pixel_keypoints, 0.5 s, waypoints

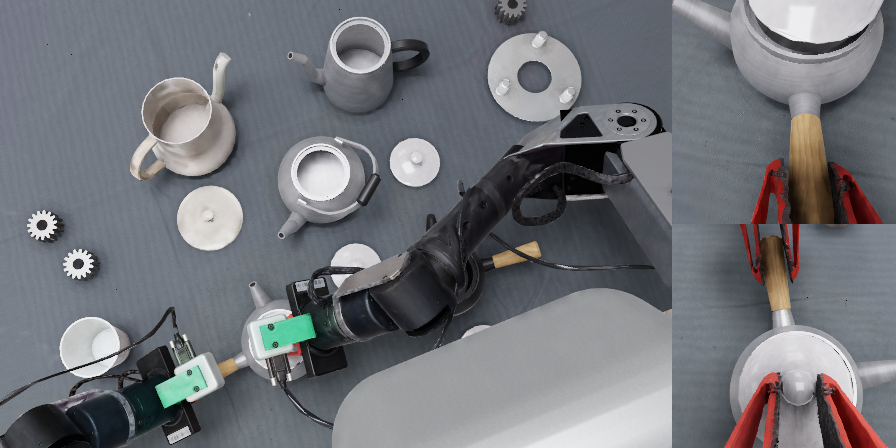R -69 143 808, -63 31 71, -27 -95 18, 16. L -161 195 844, 55 -12 82, 44 88 -17, 21. Camera 919, 0 -18 -98

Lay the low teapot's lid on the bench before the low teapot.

R507650477446692481441668477 L300775500379737502372716498
